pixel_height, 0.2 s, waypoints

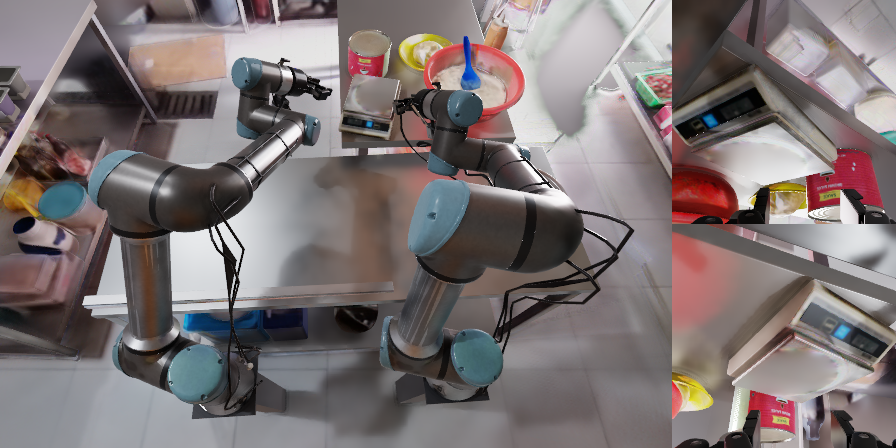R 191 785 841, -29 61 74, -93 1 -37, 53. L -55 793 913, 58 61 54, -68 0 73, 53. Camera 1056, -2 88 48, 100 2 0

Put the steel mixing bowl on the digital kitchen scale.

R408103267498501497499 L323087263500500500499
